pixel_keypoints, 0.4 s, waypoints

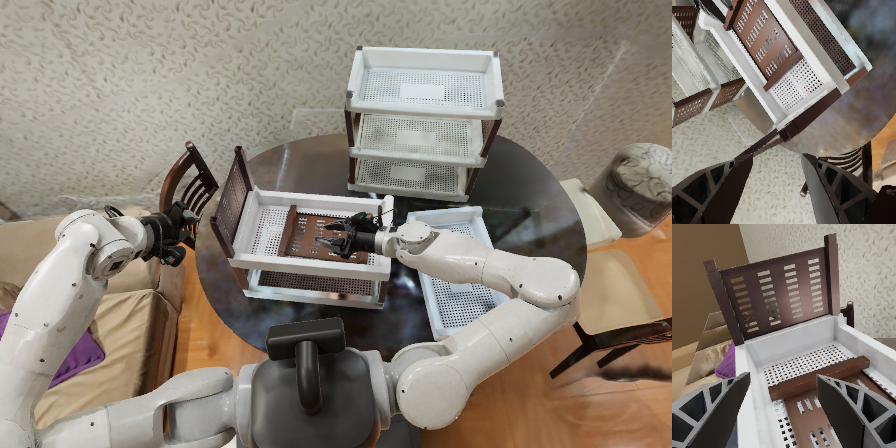R -29 29 1072, -90 -10 41, 38 -64 67, 49. L -324 4 879, 26 -9 96, -63 74 24, 37. Camera 1256, -2 -57 -82

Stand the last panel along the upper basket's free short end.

R574529498527526512541504515 L373485595387511578410493588
